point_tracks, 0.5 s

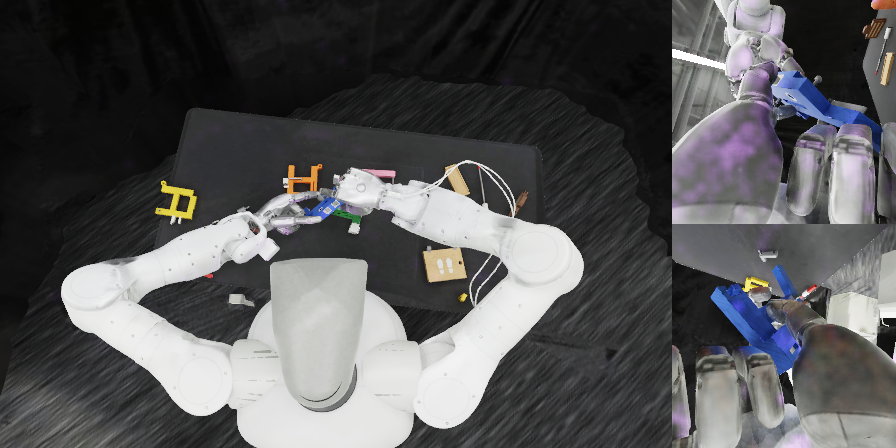R -13 -64 1066, -50 1 87, 68 62 39, 10, tips -39 -86 194, -40 -102 194, -24 -78 98, -3 -82 92, 18 -87 80. L -45 -29 1070, 99 14 -1, 9 -59 80, 72, tips -54 53 200, -54 138 200, -25 75 101, -5 78 96, 15 80 86. Camera 1288, -1 -30 -96
0: (356.3, 195.4, 0.963)
1: (326.8, 195.0, 1.061)
2: (334.7, 202.5, 1.072)
3: (-0.039, -0.086, 0.194)
4: (-0.040, -0.102, 0.194)
5: (-0.024, -0.078, 0.098)
6: (-0.003, -0.082, 0.092)
7: (0.018, -0.087, 0.080)
10: (272.2, 206.1, 1.071)
11: (320.7, 202.7, 1.107)
12: (316.3, 223.2, 1.033)
13: (-0.054, 0.053, 0.200)
14: (-0.054, 0.138, 0.200)
15: (-0.025, 0.075, 0.101)
16: (-0.005, 0.078, 0.096)
17: (0.015, 0.080, 0.086)

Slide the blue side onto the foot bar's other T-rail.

0: (356.3, 195.4, 0.963)
1: (328.1, 196.2, 1.063)
2: (333.5, 201.3, 1.070)
3: (-0.040, -0.086, 0.194)
10: (268.1, 205.3, 1.067)
11: (317.0, 201.6, 1.104)
12: (312.1, 222.8, 1.028)
13: (-0.054, 0.054, 0.200)
14: (-0.054, 0.137, 0.200)
17: (0.015, 0.081, 0.086)
